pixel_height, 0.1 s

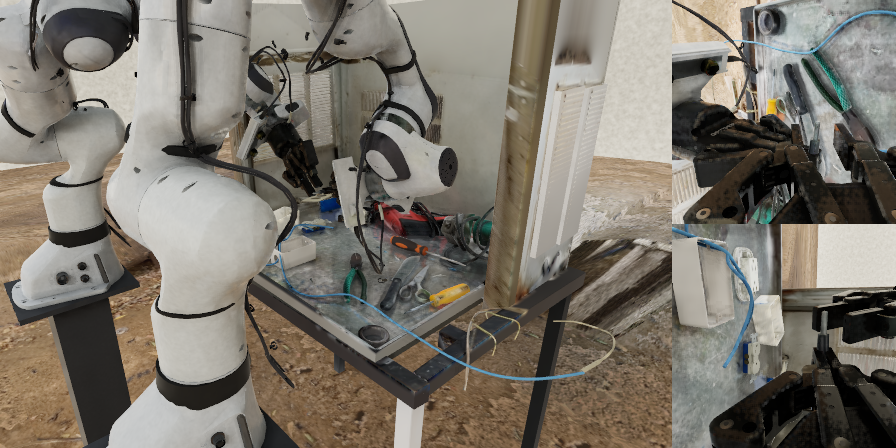R -15 325 1015, -62 34 70, -22 -94 26, 4. L -51 317 1010, 50 65 -57, -42 76 49, 32. Camera 520, 0 37 93, 100 0 0

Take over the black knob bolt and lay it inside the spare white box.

R329190196500500500496 L315190198500500500501
